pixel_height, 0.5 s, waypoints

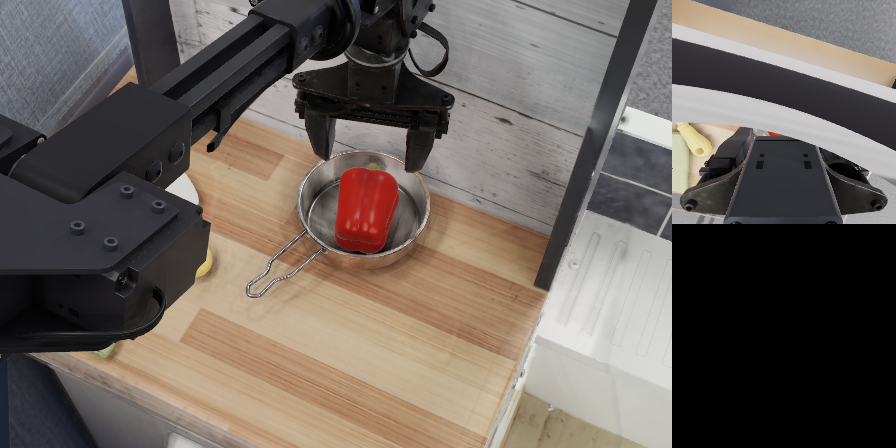R 23 494 398, 0 100 1, 98 0 -18, 55. Camera 596, 0 83 56, 100 0 0

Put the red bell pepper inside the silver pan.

done
